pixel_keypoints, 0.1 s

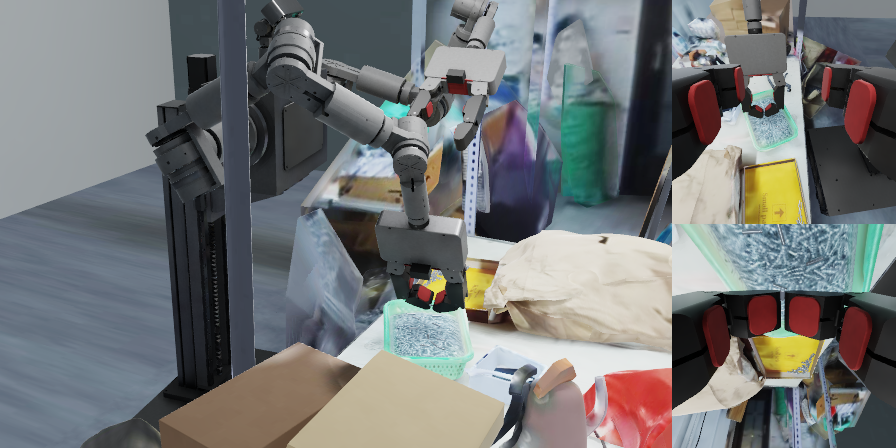R 215 185 1774, 17 66 73, -93 -13 34, 1. L 228 -198 1815, -39 77 -51, -88 -13 47, 106. Base. Head 3 49. Camera 884, 0 -94 -34

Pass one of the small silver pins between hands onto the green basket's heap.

R591577502599627502592625501 L615317500575368499623374501 B500500500 E500499
